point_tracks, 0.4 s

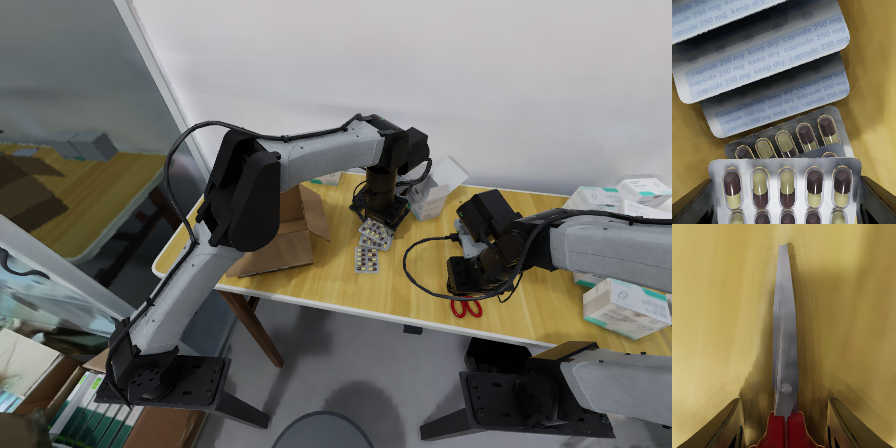R 256 127 563, -1 46 89, 100 -2 2, 41. L 99 2 644, 9 58 81, 80 45 -41, 69. Camera 531, -3 -65 -76
0: (490.7, 267.3, 0.456)
1: (446.0, 286.4, 0.562)
2: (475.5, 285.6, 0.564)
10: (380.3, 190.1, 0.547)
11: (395.0, 233.5, 0.626)
12: (362.4, 216.5, 0.663)

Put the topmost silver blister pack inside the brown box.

0: (492.6, 266.6, 0.453)
1: (448.3, 285.5, 0.560)
2: (478.9, 284.6, 0.560)
10: (373.2, 152.0, 0.461)
11: (394.4, 201.8, 0.547)
12: (360.0, 185.0, 0.582)
